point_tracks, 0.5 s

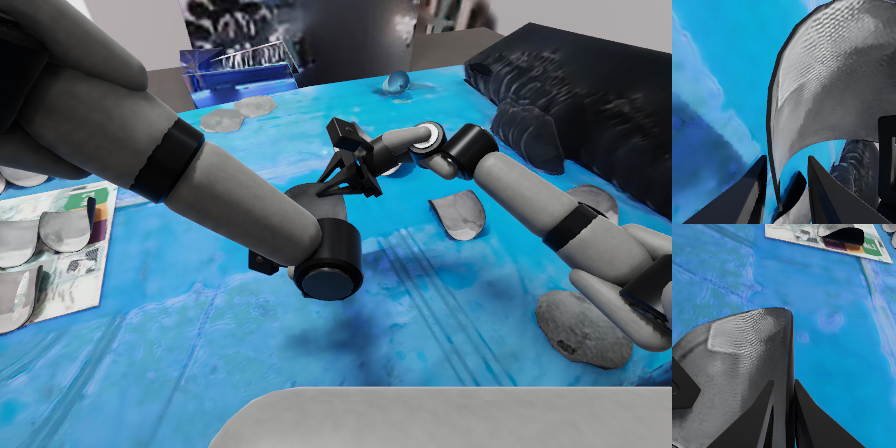R -25 -60 576, -85 45 28, -29 -84 47, 12. L -18 28 564, -2 -30 95, 10 -95 -29, 25. Base. Camera 549, 1 -70 -72
0: (382.7, 154.1, 0.542)
1: (323.9, 196.7, 0.569)
2: (319.0, 182.2, 0.584)
10: (324.5, 271.1, 0.450)
11: (326.6, 227.9, 0.558)
12: (324.3, 252.8, 0.571)
base: (0.000, 0.000, 0.000)

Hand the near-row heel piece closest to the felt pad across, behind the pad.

0: (382.8, 153.8, 0.542)
1: (323.3, 194.3, 0.571)
2: (319.8, 183.9, 0.582)
10: (325.2, 277.3, 0.434)
11: (327.5, 228.1, 0.540)
12: (324.5, 260.7, 0.557)
base: (0.000, 0.000, 0.001)
